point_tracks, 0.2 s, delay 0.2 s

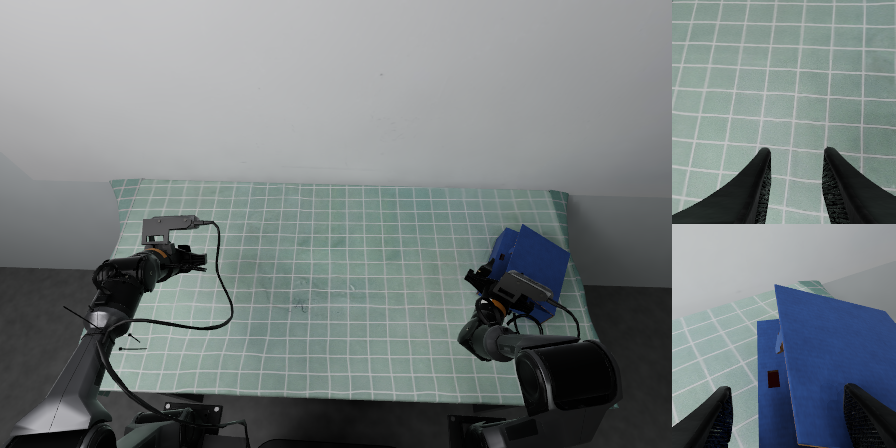R 382 107 853, 50 -51 70, 84 47 -26, 60. L -333 63 800, -10 -10 99, 99 -4 10, 29. Camera 911, 0 -50 -87
0: (494.0, 306.1, 0.769)
1: (488.4, 262.3, 0.864)
2: (522.5, 280.3, 0.843)
10: (158.1, 266.0, 0.681)
11: (190.7, 253.3, 0.802)
12: (166.8, 254.4, 0.798)

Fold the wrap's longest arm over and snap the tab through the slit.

0: (488.5, 303.2, 0.777)
1: (482.1, 262.8, 0.877)
2: (515.5, 280.7, 0.856)
10: (158.1, 266.1, 0.681)
11: (191.0, 253.2, 0.802)
12: (166.6, 254.4, 0.798)
